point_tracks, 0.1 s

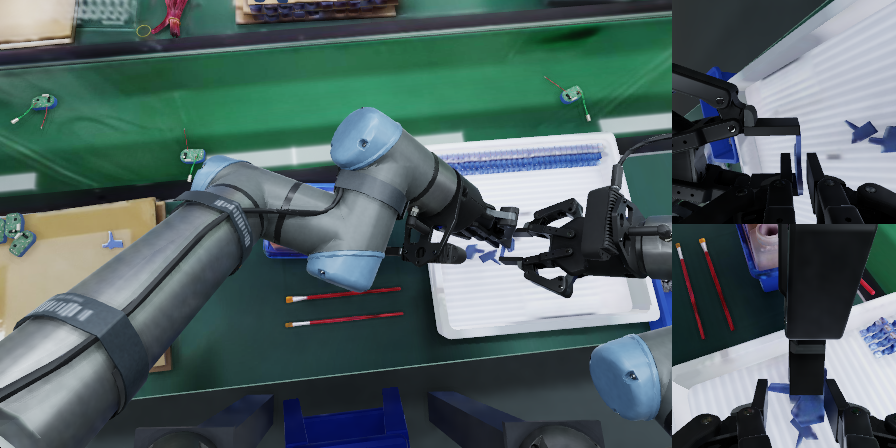R 267 35 621, -62 4 78, 28 -92 27, 40. L 250 24 621, 73 39 56, -62 4 78, 12. Camera 756, 1 -28 -96
0: (599.7, 247.2, 0.528)
1: (507.5, 265.4, 0.613)
2: (514.0, 228.6, 0.629)
10: (455.8, 207.2, 0.553)
11: (490.4, 239.5, 0.633)
12: (510.4, 239.3, 0.608)

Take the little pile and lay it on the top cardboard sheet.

0: (599.7, 247.2, 0.527)
1: (509.8, 253.0, 0.618)
2: (511.9, 240.7, 0.624)
10: (455.2, 207.1, 0.553)
11: (493.5, 239.5, 0.628)
12: (505.9, 239.3, 0.613)
